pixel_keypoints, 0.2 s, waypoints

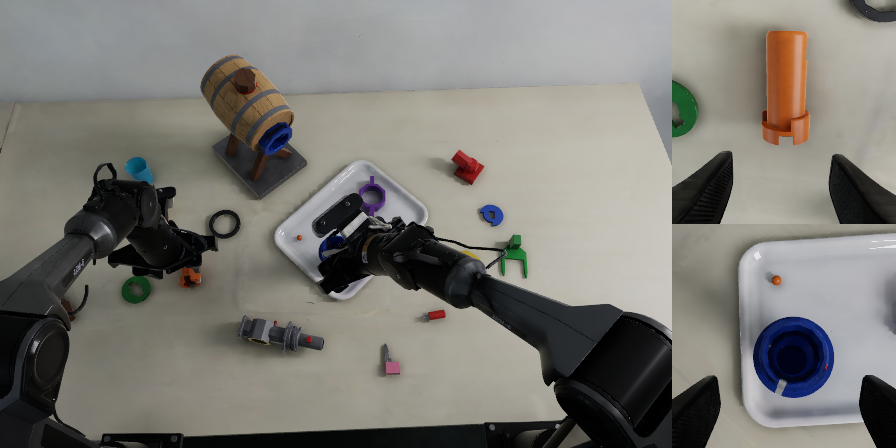R 16 47 801, -34 4 94, 74 -60 30, 83. L -268 73 825, 1 45 89, 99 -16 7, 58. Camera 857, 0 -44 -90

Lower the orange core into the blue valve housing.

R540544502488570503531516501 L321514514367557510323569509
